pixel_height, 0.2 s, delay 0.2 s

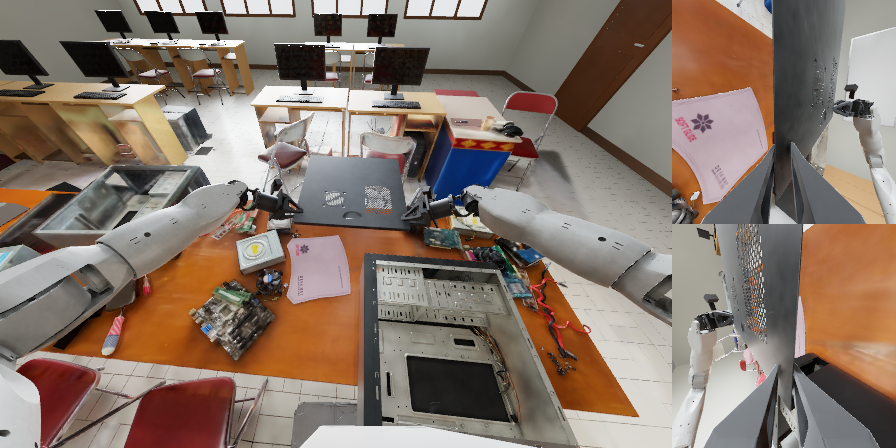R 241 552 499, -82 56 13, 56 83 -3, 17. L -130 551 531, 82 55 17, 56 -82 -6, 18. Base. Head 0 50. Camera 784, 0 76 65, 100 0 0

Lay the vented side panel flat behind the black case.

R403230180496500493493 L301223174497501507493 B500500500
